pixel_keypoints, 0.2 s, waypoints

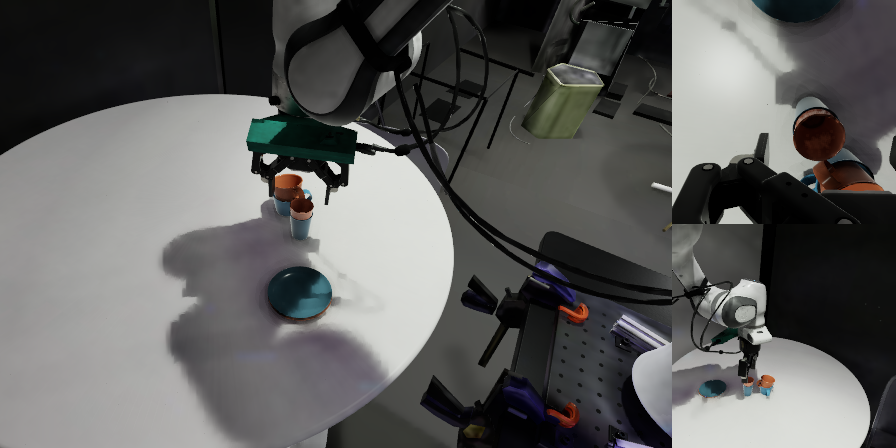R -61 -42 678, -11 72 68, -99 -14 -1, 88. Camera 519, 10 -73 -68

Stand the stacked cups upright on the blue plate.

R469364498499466496432452500
